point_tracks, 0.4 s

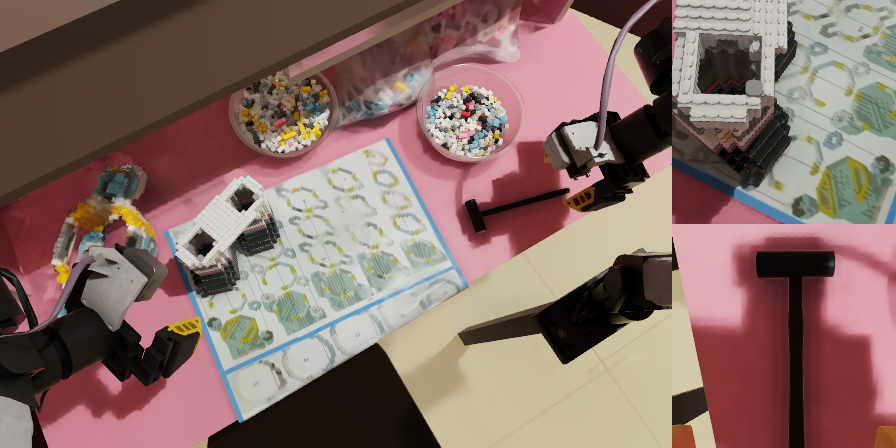R 312 -63 662, -49 40 78, -28 -91 29, 60. L -205 88 569, 48 -26 84, 78 57 -27, 93. Camera 728, 0 -28 -96
0: (649.6, 130.3, 0.569)
1: (575.1, 204.5, 0.651)
2: (551.0, 153.2, 0.674)
10: (65.4, 346.6, 0.468)
11: (195.6, 329.1, 0.553)
12: (130.6, 270.4, 0.584)

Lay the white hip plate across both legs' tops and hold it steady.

0: (653.8, 124.9, 0.565)
1: (578.2, 199.1, 0.649)
2: (554.2, 147.2, 0.671)
10: (48.0, 347.5, 0.441)
11: (186.0, 321.7, 0.530)
12: (114.5, 258.1, 0.551)
